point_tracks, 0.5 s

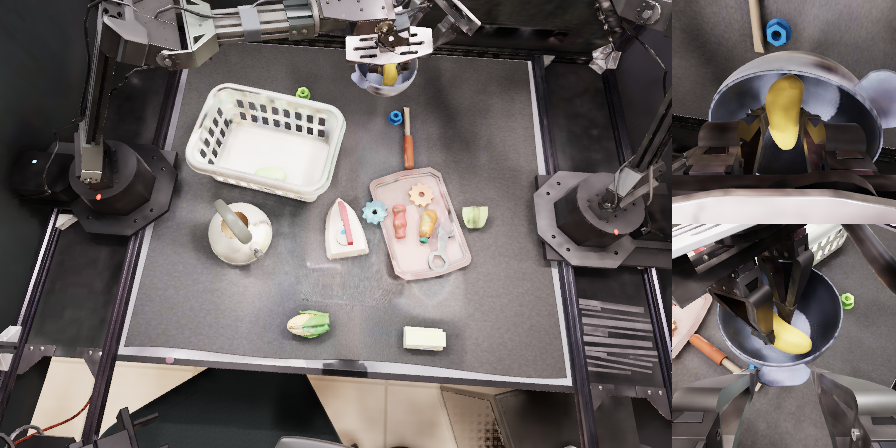R 152 -352 782, -58 61 54, -57 -78 27, 43. L 107 -307 790, 17 2 99, -99 2 17, 23. Camera 772, 2 -34 -94
0: (458.6, -11.3, 0.717)
1: (423.2, 56.0, 0.774)
2: (403.5, 35.1, 0.791)
10: (387.1, 41.5, 0.671)
11: (378.7, 70.7, 0.793)
12: (400.7, 68.9, 0.786)

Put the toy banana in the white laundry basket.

0: (458.5, -11.7, 0.717)
1: (416.2, 48.4, 0.779)
2: (409.9, 41.8, 0.784)
10: (388.0, 28.3, 0.639)
11: (385.2, 60.3, 0.759)
12: (395.7, 59.4, 0.756)
